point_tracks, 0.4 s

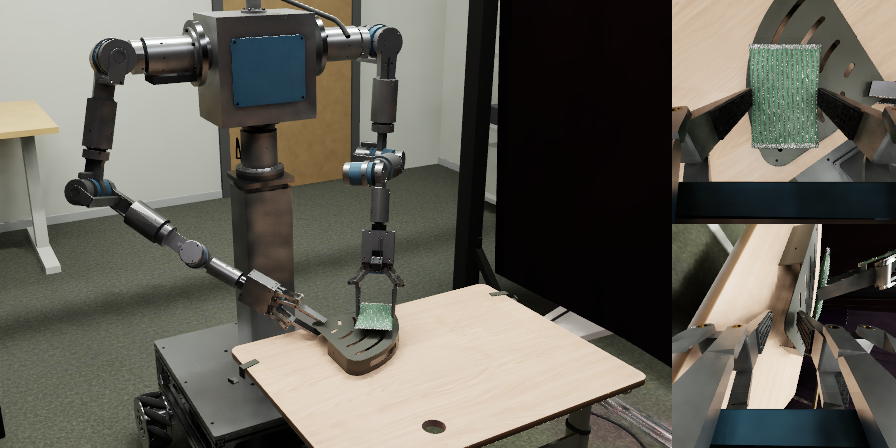R -46 256 1921, 87 47 -15, 37 -82 -44, 33. L 98 230 1901, -4 100 -2, -99 -4 12, 80. Camera 933, 0 -94 -34
0: (277.1, 302.4, 1.939)
1: (314.0, 333.7, 1.932)
2: (321.7, 317.6, 1.909)
10: (377.3, 268.1, 1.903)
11: (355.4, 315.1, 1.907)
12: (395.3, 317.3, 1.895)

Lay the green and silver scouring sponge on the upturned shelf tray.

0: (277.1, 302.4, 1.939)
1: (314.0, 333.8, 1.932)
2: (321.7, 317.4, 1.909)
10: (374.7, 275.4, 1.894)
11: (353.6, 322.5, 1.897)
12: (390.8, 325.1, 1.885)
